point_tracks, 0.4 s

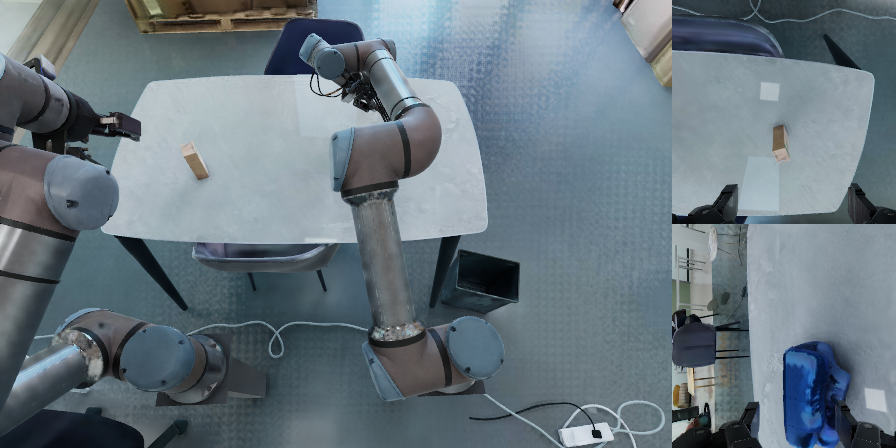R 171 -379 1161, 81 39 45, -57 29 77, 63. L -423 -166 685, -5 0 100, -100 3 -5, 88. Camera 958, 0 -45 -89
0: (360.4, 84.8, 1.107)
1: (398.5, 98.6, 1.129)
2: (380.8, 112.6, 1.193)
10: (68.8, 117.7, 0.565)
11: (82.9, 136.6, 0.682)
12: (141.5, 135.8, 0.687)

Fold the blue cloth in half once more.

0: (381.7, 49.1, 0.987)
1: (415.1, 76.7, 1.048)
2: (381.0, 87.5, 1.103)
